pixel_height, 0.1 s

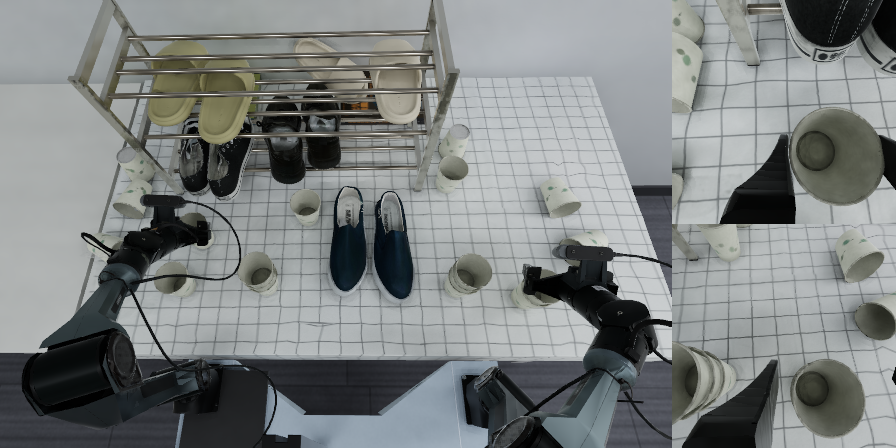R 418 716 212, 8 79 61, 100 -3 -8, 99. L -352 784 345, 3 81 59, 100 0 -6, 72. Camera 869, -2 91 41, 100 2 0

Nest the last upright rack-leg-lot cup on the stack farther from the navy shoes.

R542254152500493502501 L186226105501502500498
